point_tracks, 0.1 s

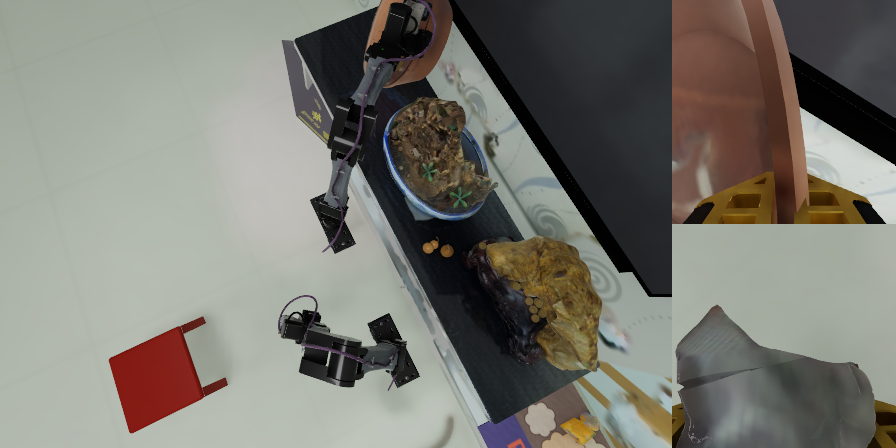R -113 372 1139, -26 16 95, 20 -96 22, 61. L 272 -558 931, 75 -47 46, 66 52 -54, 4. Camera 1055, 0 -22 -98
0: (311.1, 331.3, 1.025)
1: (302.6, 337.3, 1.131)
2: (307.5, 314.6, 1.148)
10: (400.9, 44.9, 0.875)
11: (430.6, 37.5, 0.924)
12: (424.0, 35.9, 0.937)

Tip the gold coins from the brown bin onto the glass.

0: (311.1, 331.3, 1.025)
1: (302.6, 336.9, 1.131)
2: (307.3, 314.9, 1.148)
10: (392.6, 48.0, 0.879)
11: (424.8, 37.1, 0.917)
12: (419.6, 36.2, 0.929)
